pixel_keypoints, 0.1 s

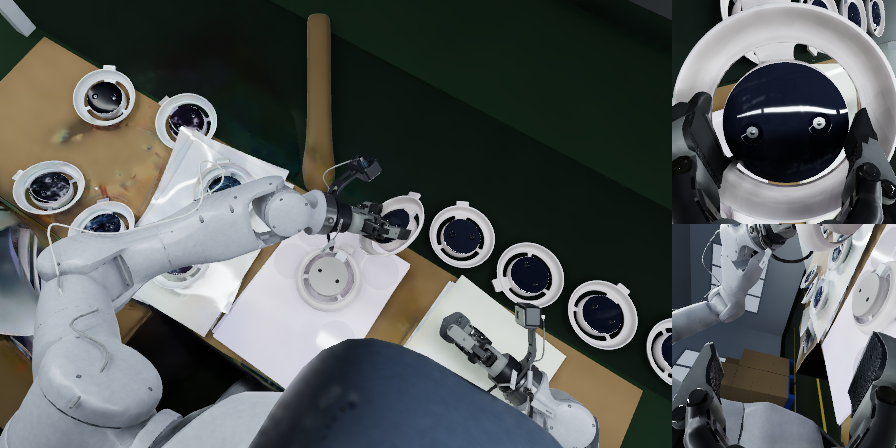R 200 178 856, -76 -63 15, 15 5 99, 97. L 111 4 944, 85 13 52, 46 30 -83, 87. Camera 1064, 0 -31 -95

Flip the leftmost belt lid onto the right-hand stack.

R664713500613655498607640504 L503501496566520505547505476
